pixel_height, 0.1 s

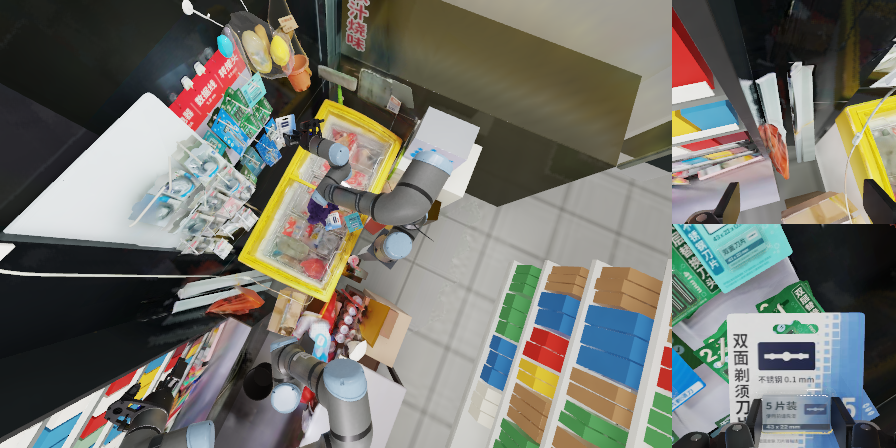R -209 903 565, -74 40 54, 68 46 57, 52. L -531 785 -346, -35 89 31, 63 -3 78, 87. Camera 1378, 0 99 17, 100 0 0

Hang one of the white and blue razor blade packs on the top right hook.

R281119526532490492460
